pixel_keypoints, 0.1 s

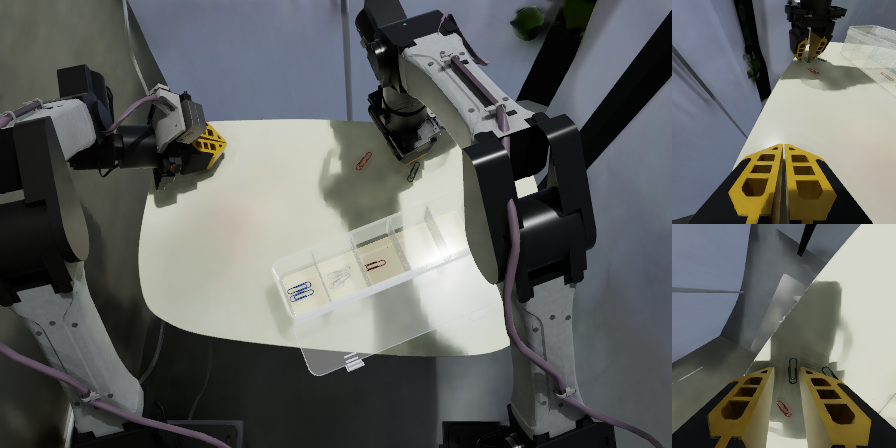R 93 -118 930, 6 30 95, 48 83 -29, 23. L -166 -110 921, 88 -7 47, 25 91 -33, 0. Camera 853, -1 -33 -94

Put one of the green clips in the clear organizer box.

R570325507563379502570395508 L295385500384392500381374500
